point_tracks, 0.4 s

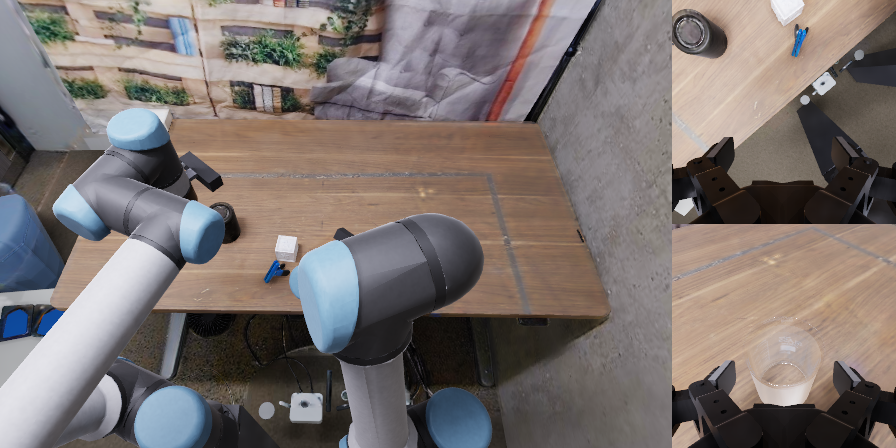R 84 82 1066, 50 -12 86, 76 53 -37, 85. L -285 27 832, 2 57 82, 74 54 -39, 85. Camera 1010, 0 -57 -82
0: (346.3, 264.6, 0.963)
1: (352.6, 244.4, 1.086)
2: (384.7, 266.7, 1.047)
10: (175.3, 200.5, 0.733)
11: (211.5, 251.8, 0.811)
12: (180.0, 223.2, 0.852)

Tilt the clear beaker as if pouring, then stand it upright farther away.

0: (351.7, 261.8, 0.985)
1: (357.2, 242.2, 1.108)
2: (388.7, 264.1, 1.069)
10: (175.3, 200.6, 0.733)
11: (211.4, 251.9, 0.811)
12: (180.0, 223.2, 0.852)
